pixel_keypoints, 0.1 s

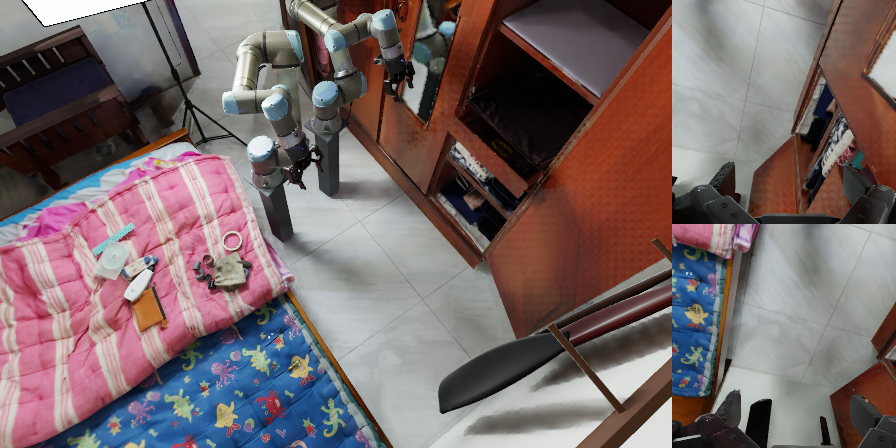R -81 -152 1503, 35 68 64, 65 -67 36, 88. L 270 -508 1692, 35 67 65, 65 -68 34, 88. Camera 1888, -1 -45 -89

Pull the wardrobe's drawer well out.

L561268499574301496564316503
